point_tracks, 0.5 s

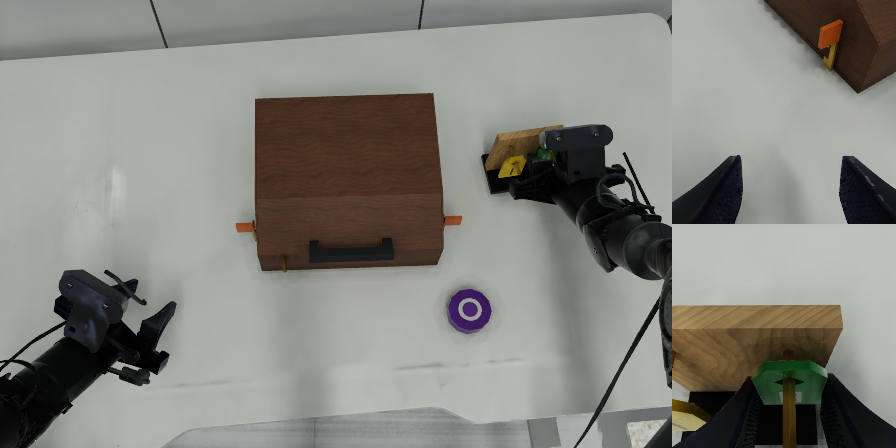R 285 -87 990, -12 -45 88, 99 -14 6, 31. L -225 92 879, 39 -41 82, 87 47 -18, 49. Camera 946, 0 -37 -93
0: (583.6, 197.2, 0.884)
1: (528.5, 162.5, 0.988)
2: (564.8, 157.3, 0.991)
10: (80.2, 357.0, 0.780)
11: (171.8, 315.1, 0.872)
12: (124.6, 287.1, 0.885)

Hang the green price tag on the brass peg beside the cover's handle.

0: (582.9, 196.7, 0.883)
1: (530.2, 161.4, 0.988)
2: (562.1, 156.8, 0.990)
10: (80.2, 357.2, 0.780)
11: (172.3, 315.4, 0.872)
12: (124.1, 286.8, 0.885)
